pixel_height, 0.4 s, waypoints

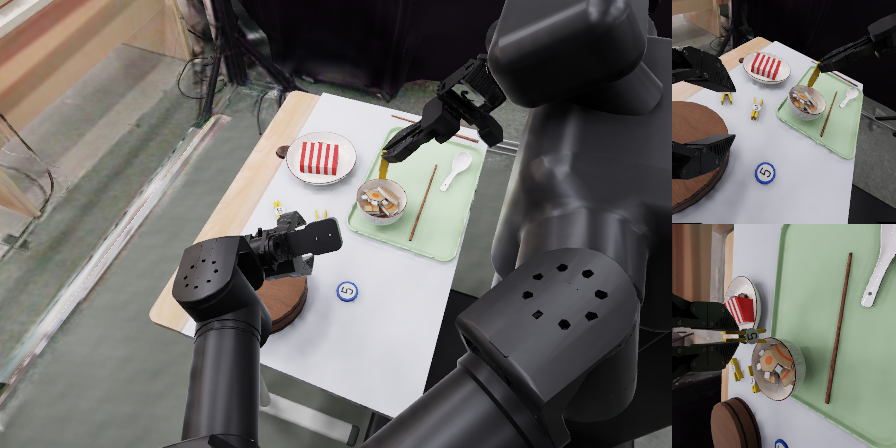R 119 761 728, -62 78 9, -19 -4 -98, 15. L -64 737 479, 18 75 63, 22 60 -77, 58. Camera 909, 0 82 58, 100 0 0

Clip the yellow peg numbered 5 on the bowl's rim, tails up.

R398159144498525499497 L303242172499501501501
